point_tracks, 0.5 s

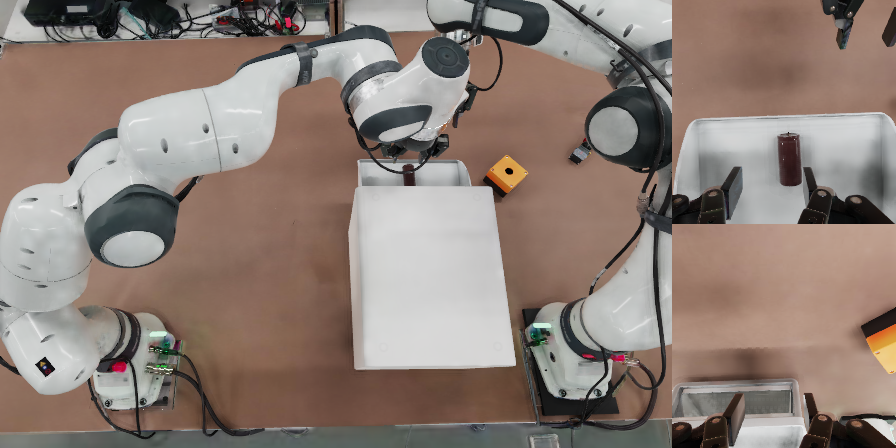R 273 -253 1005, 3 84 54, 100 -4 -1, 50. L 161 -145 888, 2 22 97, 100 1 -3, 50. Camera 1038, -2 -36 -93
0: (450.1, 74.0, 0.940)
1: (430.5, 124.2, 1.005)
2: (458.1, 123.1, 1.005)
10: (417.8, 135.0, 0.771)
11: (424.0, 158.9, 0.887)
12: (392.4, 158.6, 0.889)

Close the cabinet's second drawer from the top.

0: (443.3, 77.7, 0.940)
1: (424.0, 127.6, 1.005)
2: (451.8, 126.6, 1.005)
10: (371.0, 136.4, 0.764)
11: (383.4, 166.0, 0.876)
12: (352.3, 159.6, 0.883)
